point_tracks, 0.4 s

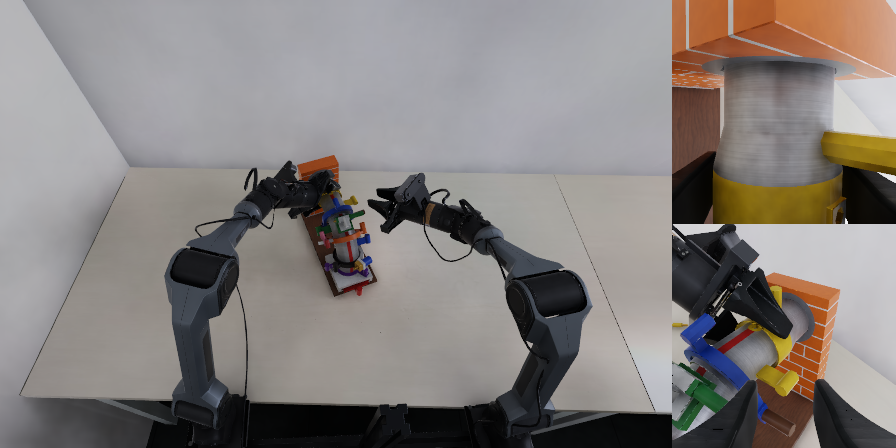R 99 -62 911, -78 -29 56, 58 -67 46, 32. L -24 -77 989, 57 -7 82, 62 -62 -49, 66. Camera 929, 0 -57 -82
0: (422.2, 211.6, 0.844)
1: (371.3, 205.3, 0.899)
2: (382.7, 191.4, 0.923)
10: (296.9, 194.9, 0.891)
11: (337.1, 183.5, 0.968)
12: (317.3, 205.1, 1.010)

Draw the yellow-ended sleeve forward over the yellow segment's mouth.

0: (422.2, 211.7, 0.844)
1: (371.3, 205.4, 0.899)
2: (382.8, 191.4, 0.923)
10: (299.5, 197.1, 0.886)
11: (339.3, 187.9, 0.965)
12: (320.4, 207.4, 1.002)
